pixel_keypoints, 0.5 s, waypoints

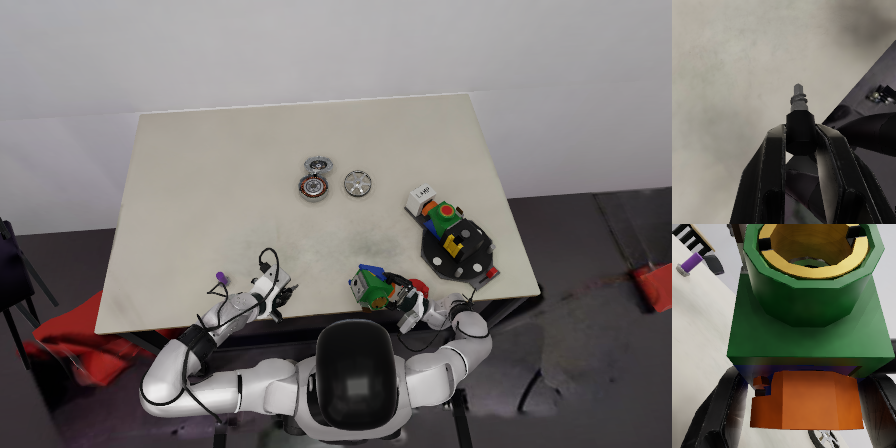R 110 153 996, -88 -47 -9, 46 -76 -45, 63. L -118 163 934, 46 -6 89, 73 59 -34, 16. Camera 1049, 0 -50 -87

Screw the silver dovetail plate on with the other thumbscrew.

R584622500536603496551575503 L458573485495598464493587464
